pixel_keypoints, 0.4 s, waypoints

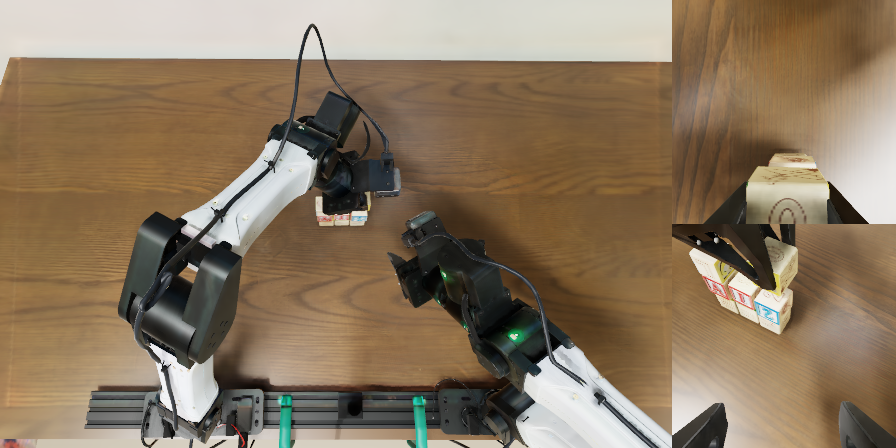R 118 43 678, -38 -40 83, 87 -47 17, 54. L 47 -45 747, 48 26 84, 1 95 -31, 30. Camera 790, 1 -34 -94

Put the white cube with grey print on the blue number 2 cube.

R615596500553554501588524499 L495435531524484530523458526
